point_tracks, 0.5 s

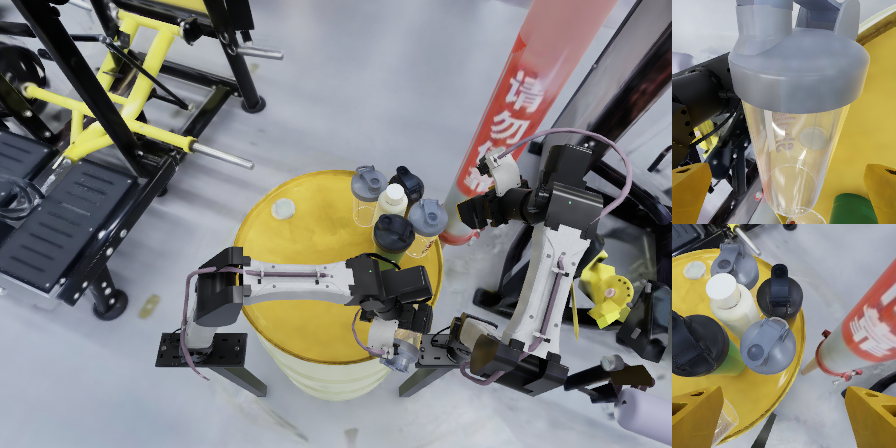R 287 -51 788, -36 -16 92, 86 -43 26, 73. L 143 216 872, 38 51 77, -88 -6 47, 93. Camera 986, 0 -49 -87
0: (526.5, 205.7, 0.677)
1: (460.5, 208.3, 0.776)
2: (496.1, 189.1, 0.800)
10: (385.0, 301.6, 0.779)
11: (376.8, 316.4, 0.899)
12: (425.2, 325.4, 0.845)

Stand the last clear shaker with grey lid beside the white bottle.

0: (526.6, 205.6, 0.677)
1: (460.5, 208.3, 0.776)
2: (496.2, 189.0, 0.800)
10: (385.3, 306.3, 0.789)
11: (375.7, 319.6, 0.909)
12: (424.0, 330.2, 0.856)
